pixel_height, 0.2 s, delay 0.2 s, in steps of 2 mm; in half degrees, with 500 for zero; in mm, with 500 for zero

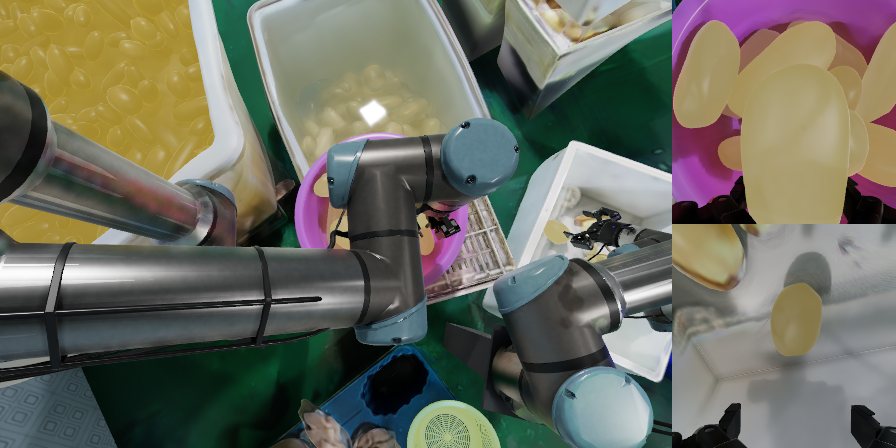R 656 1211 238, -35 84 42, -69 7 -72, 88. L 85 645 169, -6 99 10, -43 -12 89, 75. Camera 1414, -11 97 20, 99 12 0

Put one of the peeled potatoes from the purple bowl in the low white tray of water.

R596207186500505499500 L400145411495467498460
